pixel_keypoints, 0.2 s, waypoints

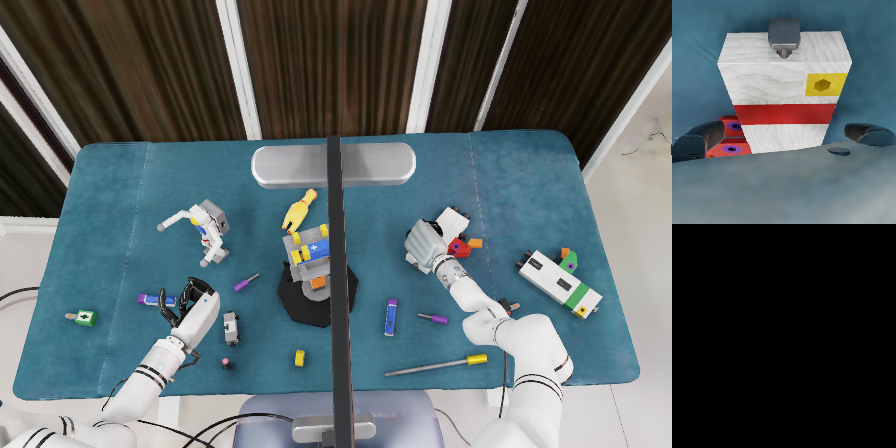R 242 49 1357, 33 10 94, -76 -56 33, 94, tips -14 74 141, -24 154 149, -24 69 86, -40 74 74, -55 78 62. L -308 121 1061, -58 -56 59, 81 -35 47, 48, tips -11 89 128, 3 130 152, 10 72 83, 28 75 80, 45 79 71. Camera 1238, -1 -49 -87

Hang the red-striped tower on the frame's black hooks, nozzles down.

R588525509608542513585518503t502511493i499487502 L370654501361581502324605499t500501499i500499500
